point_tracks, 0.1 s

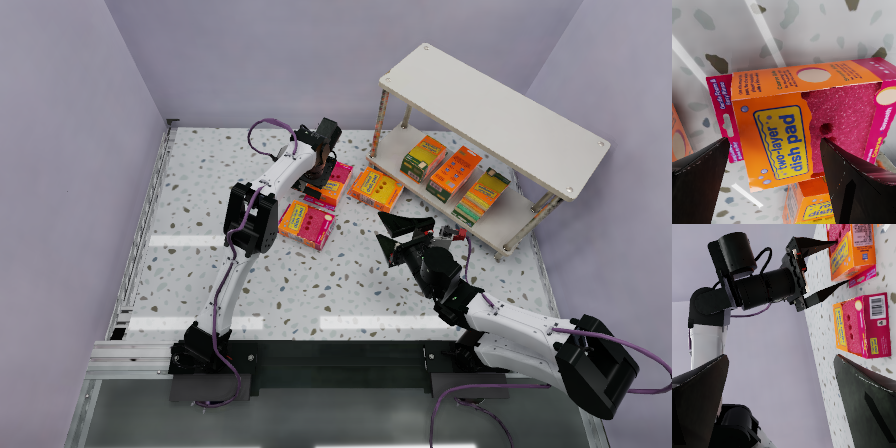R 112 7 877, -35 -75 57, 3 59 80, 85. L -43 -115 1099, -13 20 97, 39 -89 23, 76. Camera 962, 3 -47 -88
0: (406.3, 268.2, 0.809)
1: (384.8, 213.3, 0.834)
2: (381.7, 239.5, 0.919)
10: (325.5, 171.6, 0.982)
11: (327.9, 171.3, 1.110)
12: (315.1, 199.4, 1.088)

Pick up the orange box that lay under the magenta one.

0: (406.3, 268.2, 0.809)
1: (384.8, 213.2, 0.834)
2: (381.7, 239.6, 0.920)
10: (326.9, 172.7, 0.985)
11: (329.2, 171.2, 1.113)
12: (316.6, 199.8, 1.092)
